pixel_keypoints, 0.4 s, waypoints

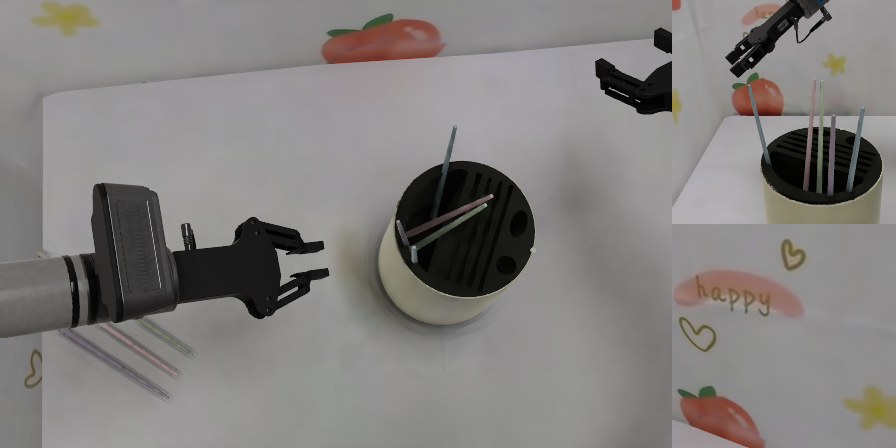R 297 -164 699, -38 -57 73, 88 -46 10, 62. L -23 35 670, 86 -8 50, 19 97 -17, 19. Camera 902, 0 -23 -97

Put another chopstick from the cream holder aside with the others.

L348604464485601446474532451
